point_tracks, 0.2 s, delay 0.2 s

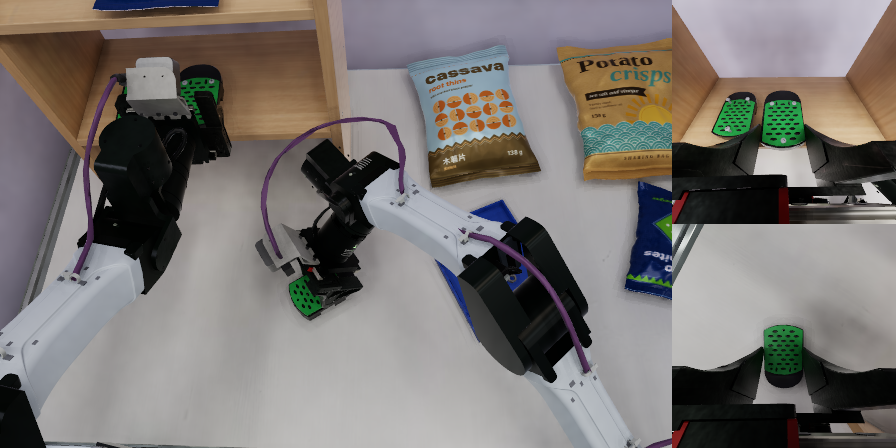R -33 95 874, -55 68 49, -50 -73 46, 60. L -195 -155 771, 4 -83 56, 100 -2 -9, 65. Camera 852, -8 -46 -88
0: (358.8, 233.3, 0.816)
1: (327.6, 306.0, 0.856)
2: (302.8, 265.6, 0.893)
10: (176.2, 179.5, 0.704)
11: (223.7, 109.2, 0.767)
12: (163.0, 111.4, 0.775)

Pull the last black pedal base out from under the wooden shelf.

0: (357.5, 231.4, 0.818)
1: (321.0, 294.3, 0.867)
2: (308.4, 275.0, 0.884)
10: (180.2, 165.2, 0.717)
11: (213.3, 99.9, 0.785)
12: (182.5, 100.7, 0.789)
